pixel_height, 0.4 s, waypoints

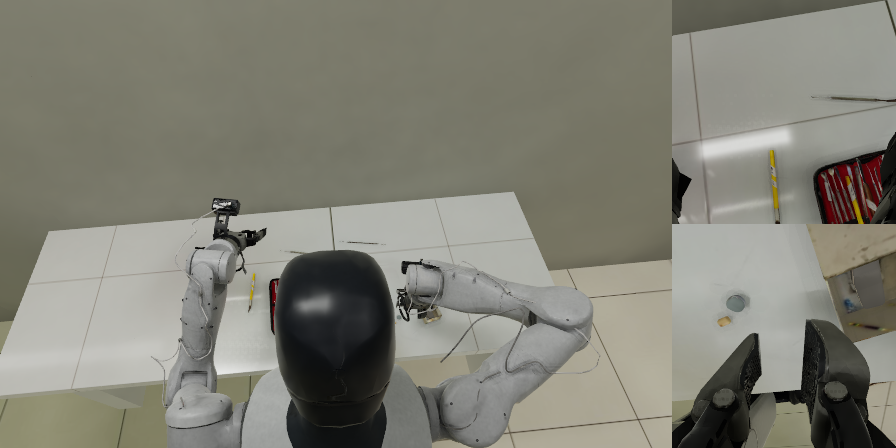R 210 1169 463, 0 100 9, 100 1 -8, 24. L -301 954 634, 7 57 82, 100 1 -9, 120. Camera 1234, -2 83 56, 100 3 0

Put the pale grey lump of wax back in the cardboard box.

R401312061499531499500
